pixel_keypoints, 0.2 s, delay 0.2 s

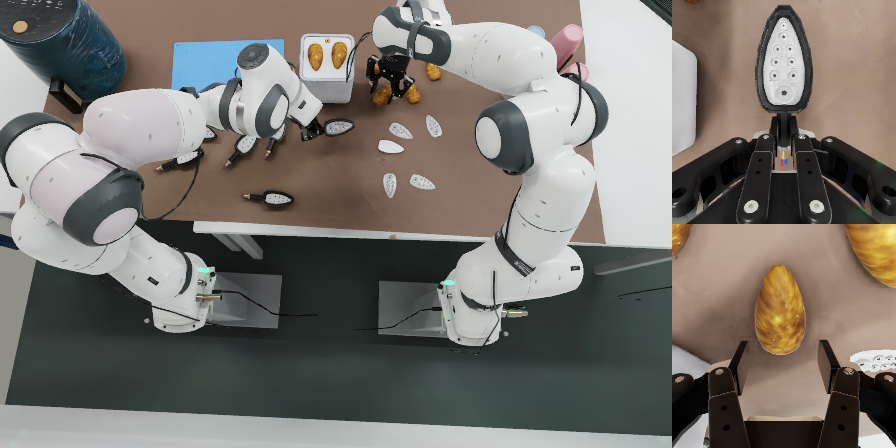R 131 -369 1245, -20 52 83, 81 57 -16, 57. L -50 -253 1163, 33 22 92, 4 97 -25, 14. Camera 1145, 0 -24 -97

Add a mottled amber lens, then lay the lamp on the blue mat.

R557260509532299509556322509 L463329500482365501481355498
